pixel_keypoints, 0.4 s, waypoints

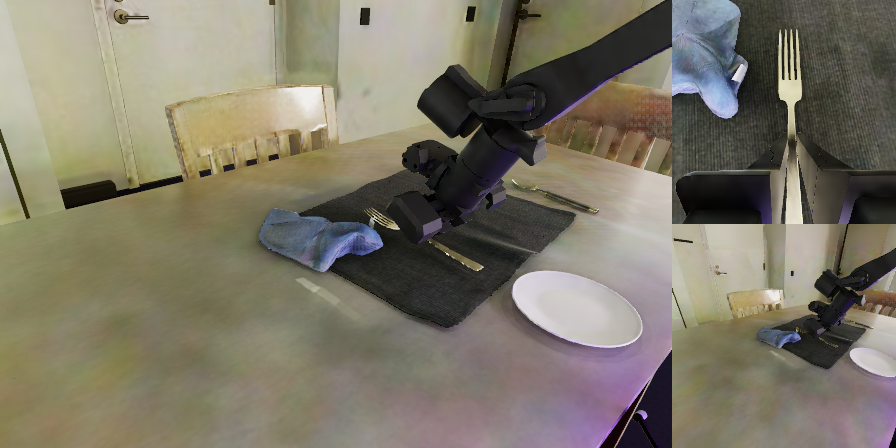R 127 14 625, -33 59 74, 77 -28 57, 6. Camera 331, 3 -88 -47

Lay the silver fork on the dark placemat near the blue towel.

R632441505581524508590518502
